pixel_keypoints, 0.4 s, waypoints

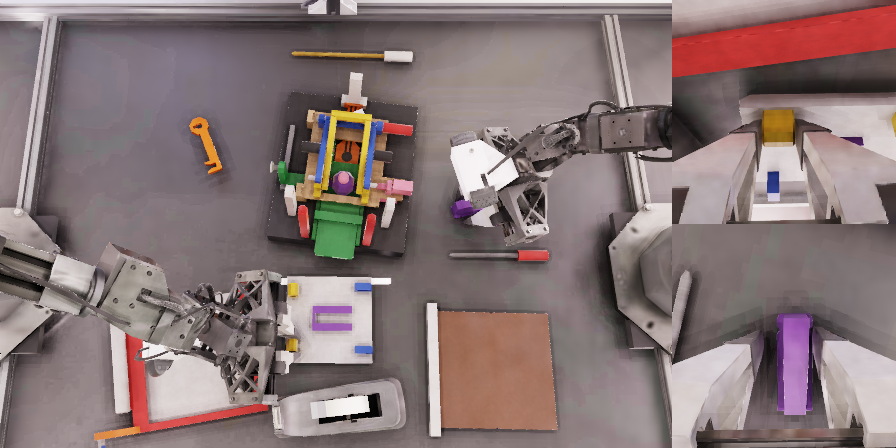R 189 -25 824, -42 38 82, -27 -92 29, 27. L -56 154 761, 44 27 86, 1 -96 30, 16. Camera 798, 1 -30 -96

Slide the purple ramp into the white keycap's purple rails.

R694410499638491500629448498 L401665500456668497455693503
